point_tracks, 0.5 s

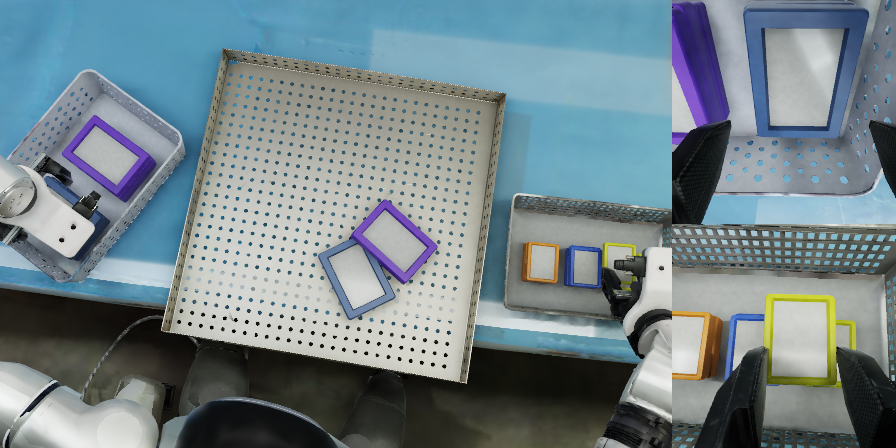R 363 64 902, 1 -48 88, 100 6 2, 38. L -371 -19 905, -11 11 99, -60 79 -15, 78. Camera 966, 0 -19 -98
0: (658.9, 331.8, 0.797)
1: (599.3, 272.7, 0.901)
2: (644.7, 275.2, 0.902)
10: (13.6, 195.7, 0.787)
11: (19.6, 239.7, 0.898)
12: (70.4, 179.6, 0.913)

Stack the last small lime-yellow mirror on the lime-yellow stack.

0: (673.5, 334.0, 0.797)
1: (623.1, 275.3, 0.903)
2: (656.0, 278.0, 0.902)
10: (13.6, 195.7, 0.787)
11: (19.5, 239.7, 0.898)
12: (70.2, 179.5, 0.913)
